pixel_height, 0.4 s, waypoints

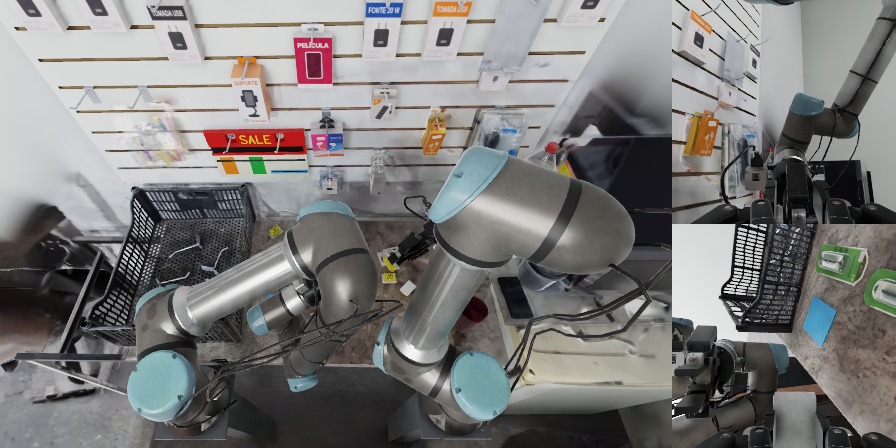R 159 882 465, -79 49 -38, 43 87 23, 33. L 62 815 430, 86 -31 40, 42 0 -91, 33. Camera 1162, 0 83 55, 100 0 0

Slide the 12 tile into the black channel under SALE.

R384248360490503518467 L362261347500500500499
